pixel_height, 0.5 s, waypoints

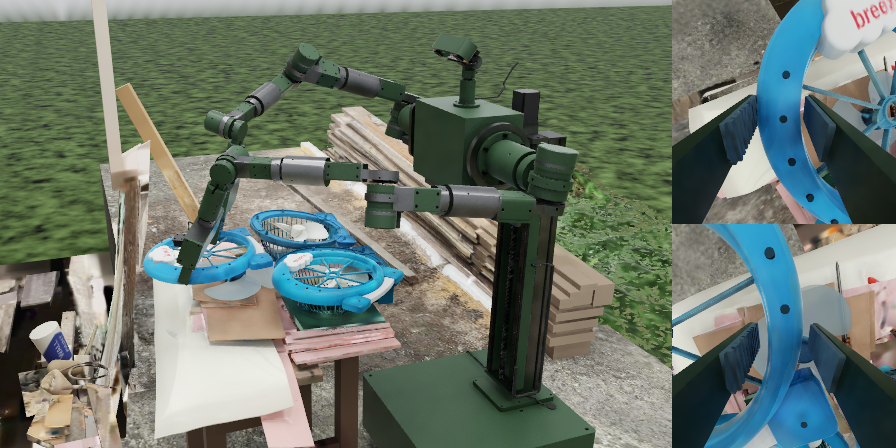R -311 666 1733, -27 96 -3, 5 4 100, 45. L -335 664 1497, -36 90 25, 16 -20 97, 41. Camera 855, 0 34 94, 100 0 0

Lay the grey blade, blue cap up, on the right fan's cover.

R228221224500499500509 L188275188500501501459
